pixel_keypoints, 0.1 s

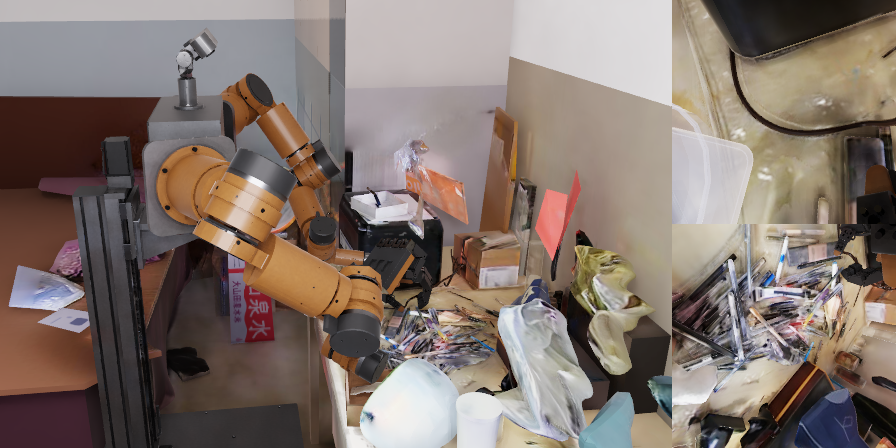R 183 141 1834, 50 54 68, -81 57 13, 24, tips -97 -80 142, -87 -102 145, -62 -118 142, -37 -90 42, -19 -109 33. L 220 243 2112, 3 91 42, 84 -25 48, 57, tips -97 73 150, -108 132 155, -83 149 152, -37 90 42, -18 109 35. Camera 984, 0 -94 -34

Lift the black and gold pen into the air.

R549545500575574500563586500t500500500i500500500m500500500r500500500l500500501 L571568500579614499561624501t500499501i500500500m500500500r500500500l500500500
